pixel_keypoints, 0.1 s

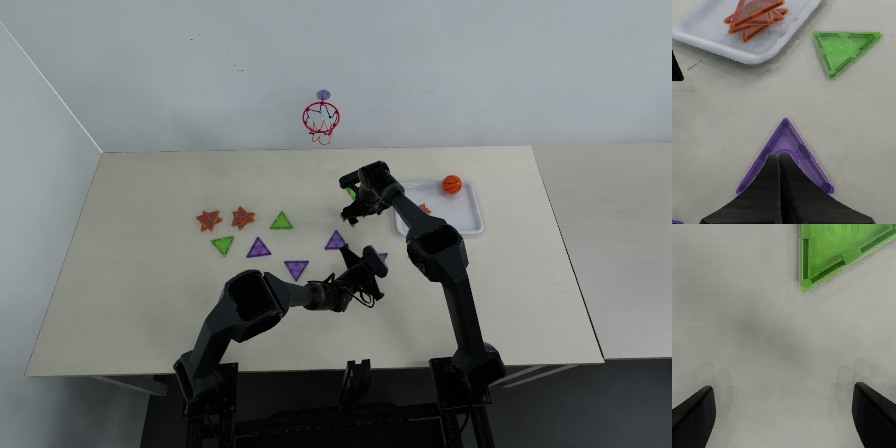R 84 -23 1150, -5 43 90, 88 -41 25, 81. L 101 103 1067, 49 -29 82, 58 81 -6, 0. Camera 1024, 2 -49 -87

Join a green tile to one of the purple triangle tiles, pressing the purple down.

R534458500515498501542479499 L517583500539561500535552500
